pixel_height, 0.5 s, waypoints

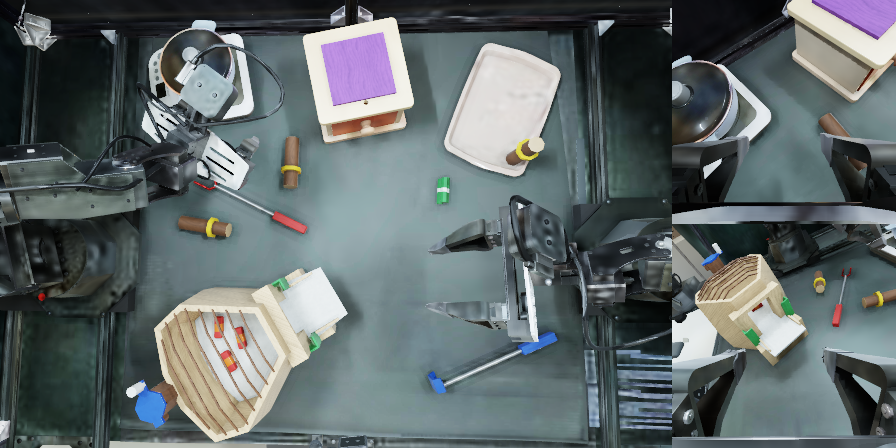R 109 494 -24, -90 44 -7, 10 36 93, 64. L -177 577 197, 27 78 56, 83 11 -55, 64. Camera 702, -3 100 9, 100 3 0

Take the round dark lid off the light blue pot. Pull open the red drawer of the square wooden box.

R406213162496551470500 L183042175467493506487
